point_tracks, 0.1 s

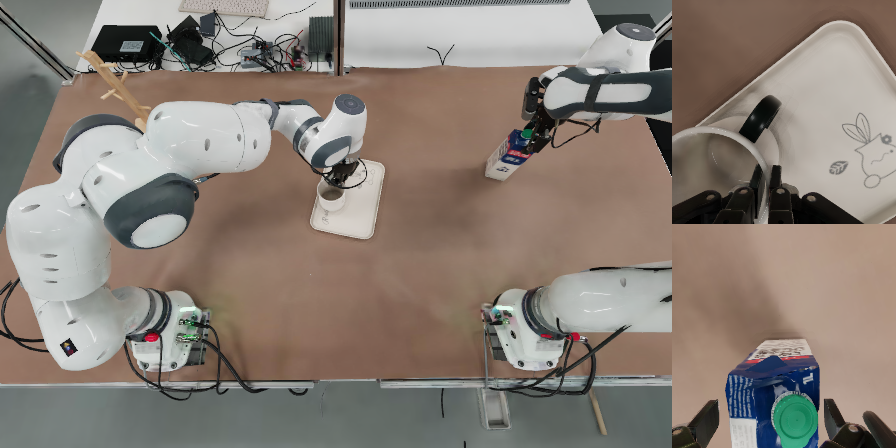R 587 -256 885, 1 34 94, 30 -90 32, 84. L 18 -137 961, -5 37 93, 76 -59 28, 6. Camera 934, -1 -35 -94
0: (553.0, 113.7, 0.772)
1: (524.3, 154.9, 0.868)
2: (527.2, 127.9, 0.901)
10: (344.1, 162.7, 0.850)
11: (344.4, 181.1, 0.965)
12: (338.6, 185.3, 0.958)

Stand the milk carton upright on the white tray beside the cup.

0: (548.0, 116.1, 0.789)
1: (519.8, 156.3, 0.884)
2: (523.5, 130.0, 0.919)
10: (344.3, 163.4, 0.853)
11: (344.3, 181.8, 0.968)
12: (339.7, 185.2, 0.962)
